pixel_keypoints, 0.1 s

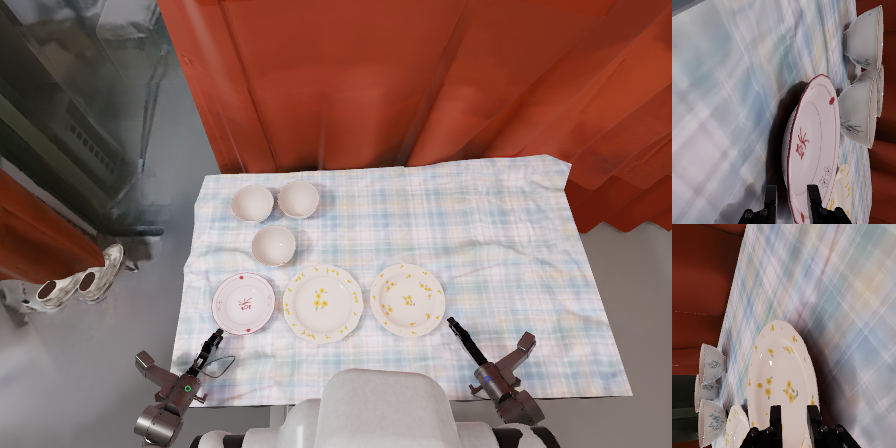R 315 270 1057, -36 -59 72, 35 63 69, 20. L -319 307 1068, 26 -55 79, 25 -75 -61, 24. Camera 1141, 0 -45 -90

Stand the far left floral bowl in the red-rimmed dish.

R643704500615643497617655503 L357709478383645478380662483
